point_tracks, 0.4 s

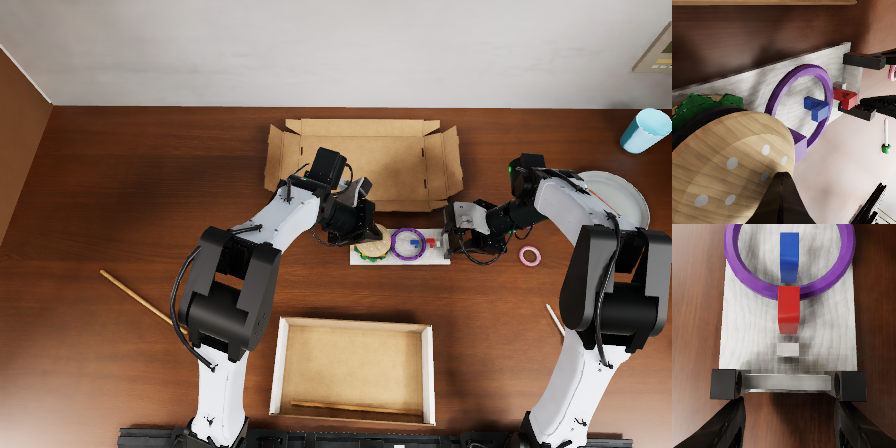R 252 34 904, -57 35 74, 0 -90 43, 45. L 84 23 878, 73 33 60, 69 -29 -67, 0. Camera 868, -1 -42 -91
0: (506.6, 219.7, 0.815)
1: (459.0, 255.1, 0.890)
2: (455.2, 226.4, 0.918)
10: (334.3, 214.9, 0.805)
11: (381.3, 234.0, 0.871)
12: (373.8, 236.7, 0.884)

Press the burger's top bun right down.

0: (507.3, 219.7, 0.815)
1: (459.9, 255.3, 0.891)
2: (456.0, 226.6, 0.919)
10: (335.3, 218.1, 0.816)
11: (380.0, 237.3, 0.885)
12: (372.5, 239.8, 0.897)
